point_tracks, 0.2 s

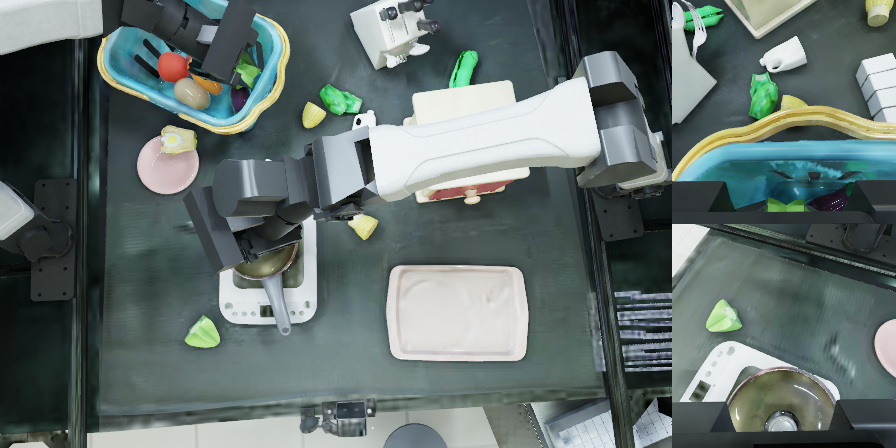R -109 18 631, -60 38 71, -42 -90 12, 23. L -144 -242 689, 64 24 73, -41 91 7, 29. Camera 721, -1 -13 -99
0: (306.2, 202.3, 0.546)
1: (267.4, 249.4, 0.629)
2: (255.6, 223.1, 0.634)
10: (177.7, 30.6, 0.601)
11: (239.7, 87.2, 0.690)
12: (251.9, 58.6, 0.687)

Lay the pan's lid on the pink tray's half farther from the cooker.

0: (305.9, 201.5, 0.543)
1: (263.1, 241.5, 0.626)
2: (257.6, 229.1, 0.629)
10: (177.7, 30.4, 0.601)
11: (237.9, 91.4, 0.691)
12: (253.8, 54.1, 0.686)
